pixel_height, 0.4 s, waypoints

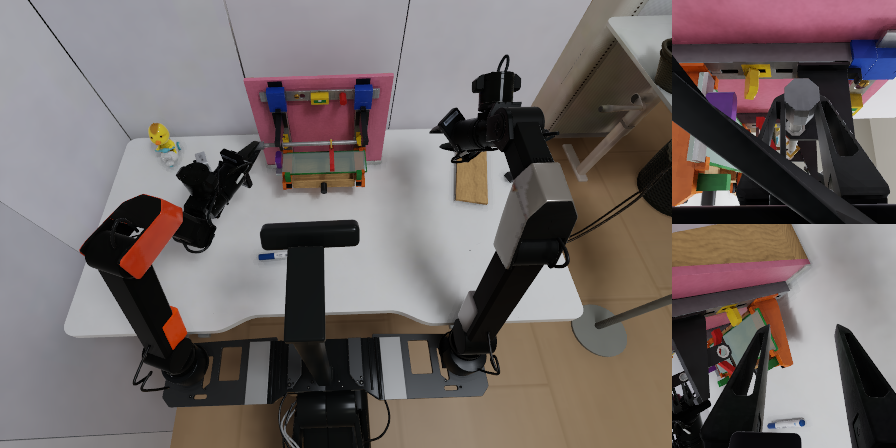R 226 597 559, -34 73 59, 65 64 -42, 40. L -200 630 567, 47 -1 88, -1 -100 0, 19. Camera 806, -1 87 49, 100 1 0

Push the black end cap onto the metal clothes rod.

R469143154467567536501 L257147176501500500488
